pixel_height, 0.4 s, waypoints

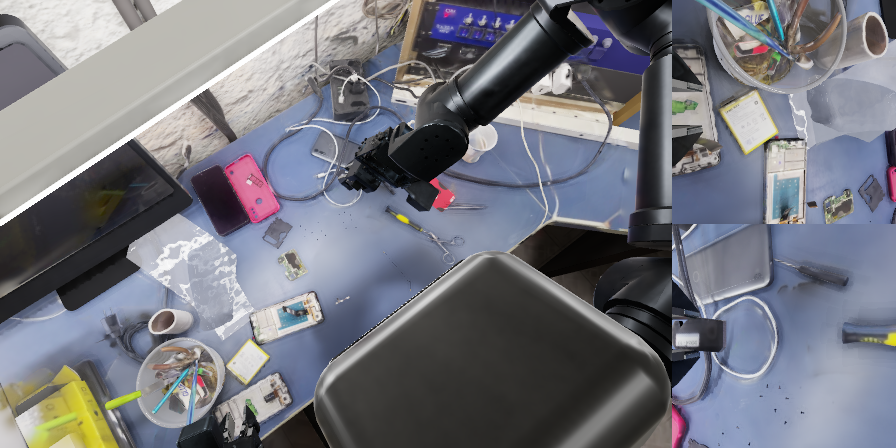R 27 764 323, -38 90 22, -49 0 -87, 24. L -171 737 -154, -17 86 49, 94 -1 35, 26. Camera 853, 0 96 27, 100 0 0

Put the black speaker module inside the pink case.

R323178089500505501476 L235425138500500501499
